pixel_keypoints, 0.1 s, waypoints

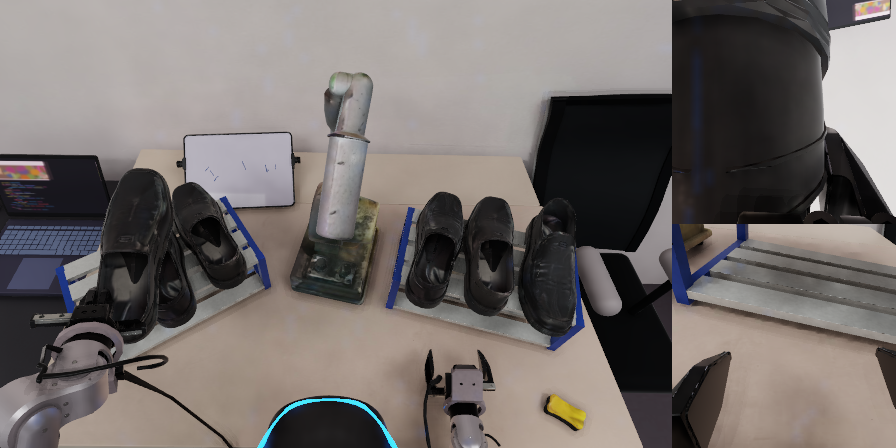R 234 259 794, 9 -64 77, 99 -3 -14, 86. L -327 100 558, -35 -42 84, -92 0 -38, 7. Camera 837, 2 -61 -79

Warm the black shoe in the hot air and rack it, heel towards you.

R627786500 L239693504251606509268605504
